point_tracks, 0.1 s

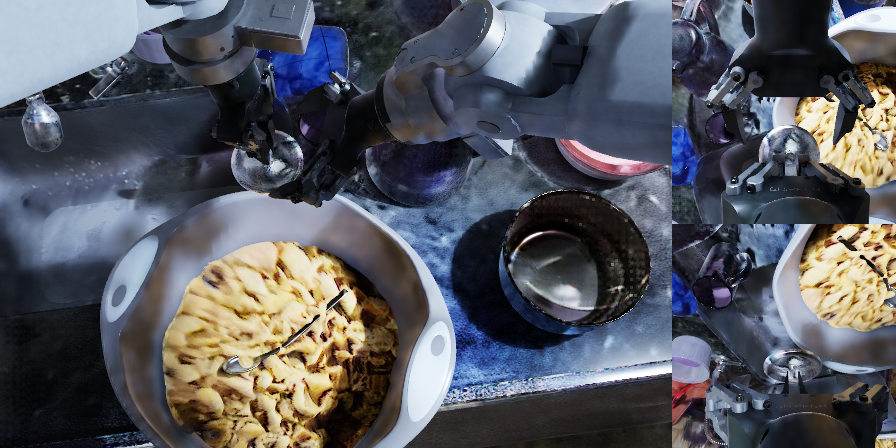R -56 -75 804, -65 17 74, -21 90 -39, 101. L -73 -75 809, 15 41 90, -22 90 -38, 13. Camera 1168, 0 -40 -92
0: (359.3, 124.1, 0.716)
1: (296.3, 106.4, 0.828)
2: (269.4, 204.0, 0.781)
10: (237.9, 89.6, 0.702)
11: (263.8, 167.5, 0.803)
12: (271.6, 140.6, 0.816)

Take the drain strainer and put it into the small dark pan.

0: (348.2, 129.4, 0.729)
1: (287.9, 111.1, 0.842)
2: (260.6, 208.2, 0.794)
10: (237.8, 89.6, 0.702)
11: (265.4, 162.0, 0.806)
12: (270.1, 145.9, 0.813)
